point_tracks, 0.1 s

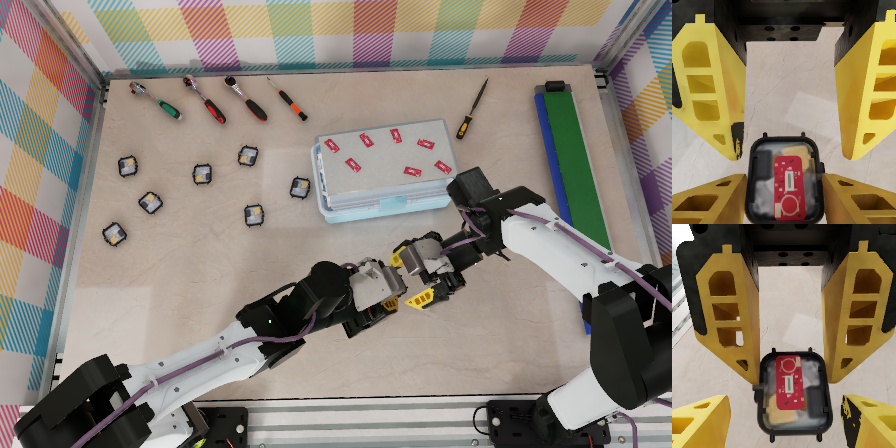R 113 100 801, -78 52 35, -41 -85 33, 56. L 82 109 799, 79 -14 60, 41 85 -34, 37. Camera 902, -2 -36 -93
0: (466.8, 247.9, 0.758)
1: (414.3, 304.2, 0.788)
2: (393.5, 263.9, 0.813)
10: (327.9, 306.8, 0.727)
11: (393.0, 304.7, 0.790)
12: (377.9, 274.3, 0.809)

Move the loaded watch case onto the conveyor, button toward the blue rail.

0: (465.7, 247.2, 0.761)
1: (412.8, 302.6, 0.792)
2: (392.5, 262.0, 0.816)
10: (327.9, 306.8, 0.727)
11: (388.0, 294.6, 0.796)
12: (382.7, 283.9, 0.803)
